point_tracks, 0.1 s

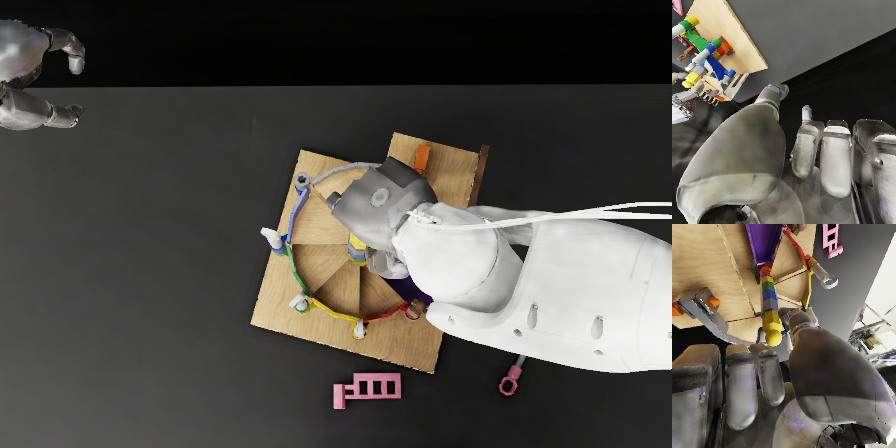R 33 12 841, -1 19 98, 39 90 -17, 32, tips -50 -74 197, -46 -114 196, -26 -77 96, -8 -80 90, 10 -86 79. L -292 -148 826, 26 17 95, -10 -98 20, 38, tips -50 72 195, -48 119 196, -25 79 99, -6 81 93, 14 87 84. Camera 1030, 0 -20 -98
0: (370.9, 212.6, 0.724)
1: (355.8, 213.9, 0.846)
2: (374.4, 255.9, 0.837)
3: (-0.050, -0.074, 0.197)
4: (-0.046, -0.114, 0.196)
5: (-0.026, -0.077, 0.096)
6: (-0.008, -0.080, 0.090)
7: (0.010, -0.086, 0.079)
10: (-3.0, 47.4, 0.712)
11: (71.2, 65.3, 0.832)
12: (72.7, 114.9, 0.820)
13: (-0.050, 0.072, 0.195)
14: (-0.048, 0.119, 0.196)
15: (-0.025, 0.079, 0.099)
16: (-0.006, 0.081, 0.093)
17: (0.014, 0.087, 0.084)

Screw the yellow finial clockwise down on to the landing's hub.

0: (371.4, 212.1, 0.724)
1: (349.1, 217.6, 0.845)
2: (383.4, 251.7, 0.838)
4: (-0.046, -0.113, 0.196)
10: (-2.9, 47.6, 0.712)
11: (71.3, 64.6, 0.832)
12: (72.9, 116.1, 0.820)
14: (-0.048, 0.118, 0.195)
